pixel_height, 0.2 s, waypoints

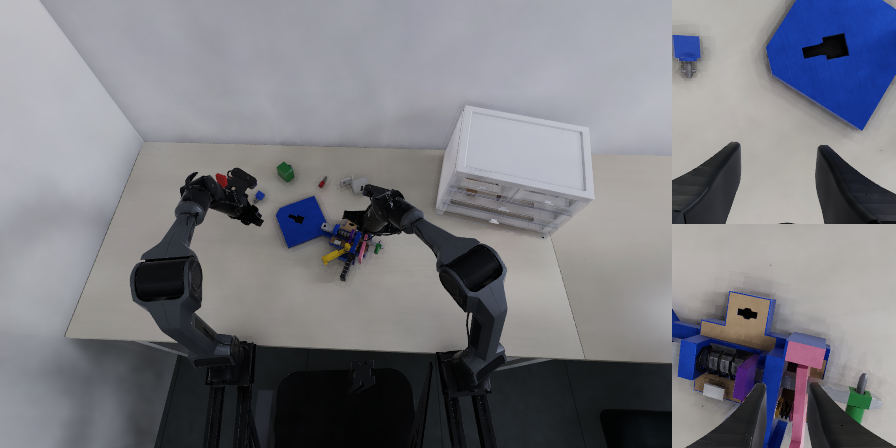R 79 900 448, -16 97 20, 96 20 -21, 22. L -247 852 476, 27 93 26, 79 -6 -61, 41. Camera 992, -1 89 46, 100 1 0

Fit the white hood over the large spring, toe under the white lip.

R361218104517490508501 L252202123503512496508
